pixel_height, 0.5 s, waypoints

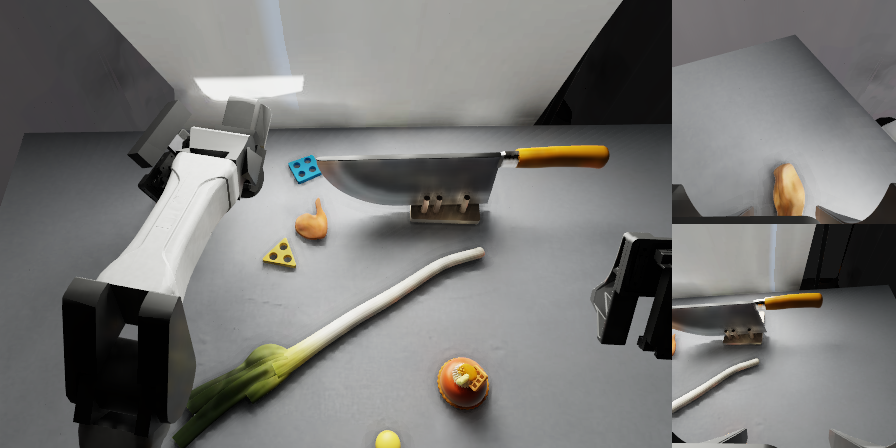R 289 487 185, 3 63 77, 100 1 -4, 72. L -232 696 426, -75 57 32, 40 1 92, 54. Camera 736, 0 87 49, 100 0 0

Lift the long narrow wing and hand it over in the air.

R637302248 L184204019499503498499
